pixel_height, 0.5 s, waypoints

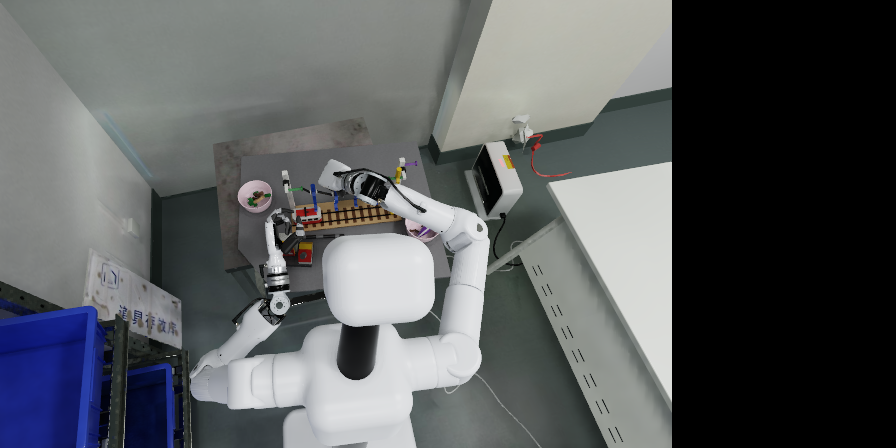R -23 934 623, -3 100 1, -79 -3 61, 12, tips -38 132 187, -45 165 207, -50 121 152, -70 125 143, -91 131 136. L -131 872 513, 65 -51 57, -73 -20 65, 14, tips 22 104 201, 22 154 212, 33 118 159, 55 122 155, 77 127 151. Camera 1124, -2 88 48, 100 2 0

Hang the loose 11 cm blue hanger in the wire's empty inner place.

R335189190500500500488t500500500 L296214252500500500505t500501500i500499500
